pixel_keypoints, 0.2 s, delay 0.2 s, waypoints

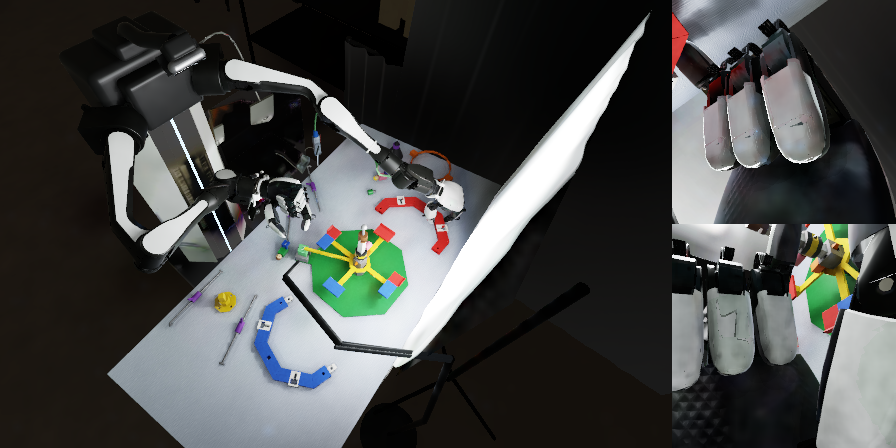R -110 14 933, 31 95 -1, -95 31 -4, 39, tips 39 100 68, 40 36 74, 23 74 8, 39 72 -5, 53 72 -17. L 346 -14 1208, 3 88 47, 100 -5 3, 30, tips 30 -100 72, 31 -44 74, 20 -74 9, 32 -73 -5, 47 -73 -20. Camera 1024, 0 -54 -84

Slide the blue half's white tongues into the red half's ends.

R456455527491503510459527517t499512501i499487502 L603441452601492454596493455t500500500r500500500
